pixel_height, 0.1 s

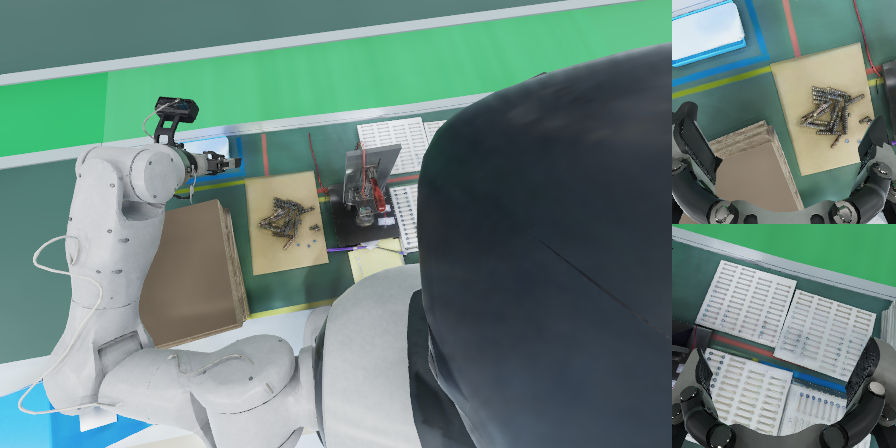R 393 569 419, -36 57 74, 89 -2 45, 121. L -289 557 309, 4 82 56, 100 1 -8, 121. Camera 871, 0 96 26, 100 0 0

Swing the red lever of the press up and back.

R492123301504498499460 L213160314496501501460
